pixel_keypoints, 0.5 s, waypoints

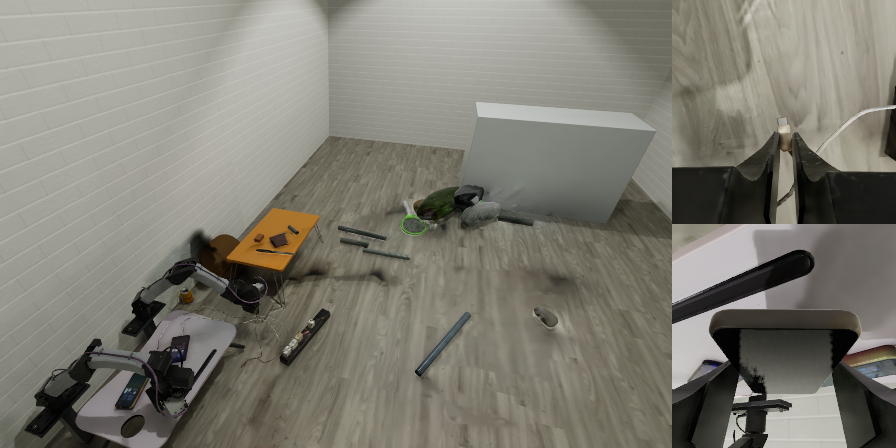R -660 652 1334, -13 74 66, -69 41 -60, 76. L -429 470 1839, 37 35 86, 87 20 -45, 10. Camera 1611, 0 -83 -56

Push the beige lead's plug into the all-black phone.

R327726501343737497323756506 L407623495421629496419628493
